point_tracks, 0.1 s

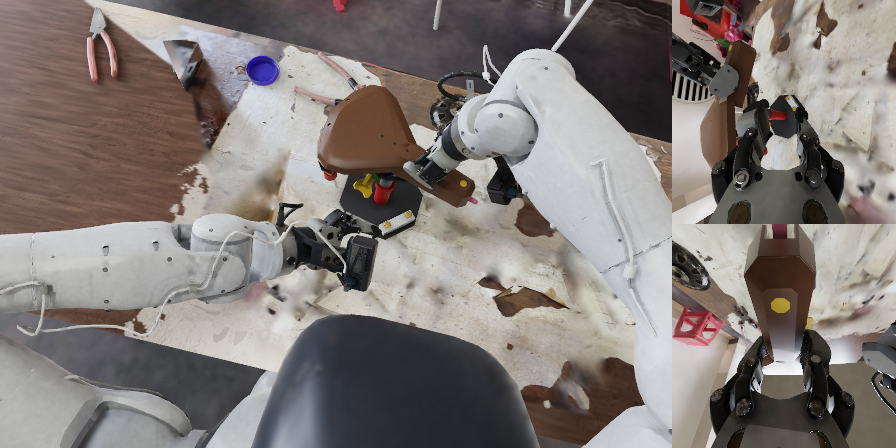R 151 -101 697, -23 15 96, -55 79 -26, 49. L 52 24 672, 83 -8 55, -13 94 32, 31. Camera 868, 0 -32 -95
0: (461.7, 140.8, 0.581)
1: (434.4, 149.6, 0.706)
2: (414.1, 180.3, 0.688)
10: (303.7, 246.2, 0.605)
11: (365.0, 252.4, 0.680)
12: (369.6, 223.8, 0.663)

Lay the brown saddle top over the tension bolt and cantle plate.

0: (457.1, 138.7, 0.582)
1: (424.7, 156.8, 0.701)
2: (416.2, 169.5, 0.694)
10: (303.8, 246.5, 0.605)
11: (365.1, 252.3, 0.680)
12: (369.6, 224.2, 0.664)
